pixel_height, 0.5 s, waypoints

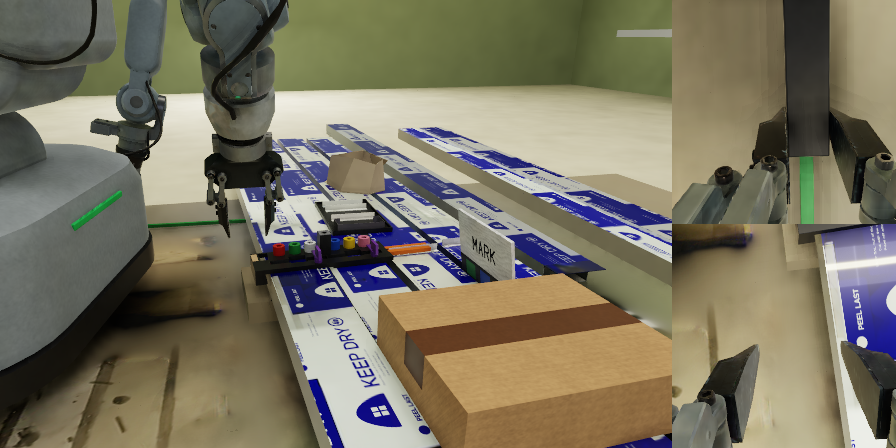R -118 242 645, -7 93 36, 98 0 17, 48. L -523 426 1181, -25 97 -5, -21 0 98, 22. Camera 448, 0 34 94, 100 0 0

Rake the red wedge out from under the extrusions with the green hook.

R248230206500500500501 L085225024499502503478
